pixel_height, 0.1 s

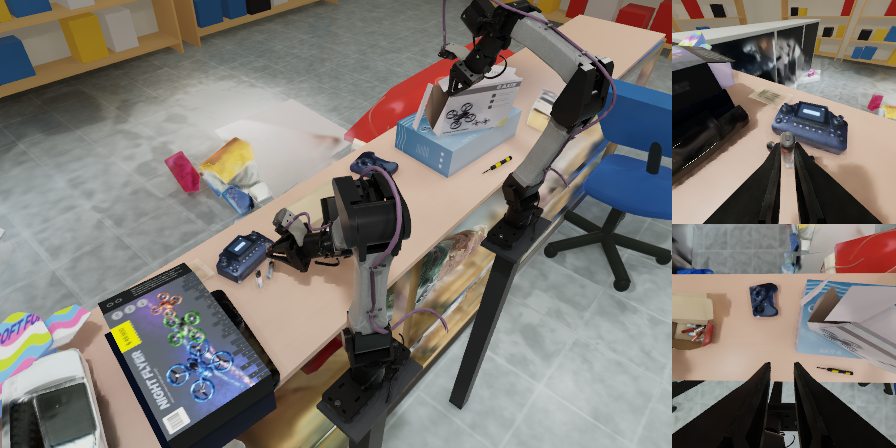R 315 553 1166, -35 88 31, 68 1 73, 23. L -146 759 764, -92 36 19, 20 -1 98, 13. Camera 857, 0 66 75, 100 0 0

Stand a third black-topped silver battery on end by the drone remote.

R454090304 L267247114497530499487
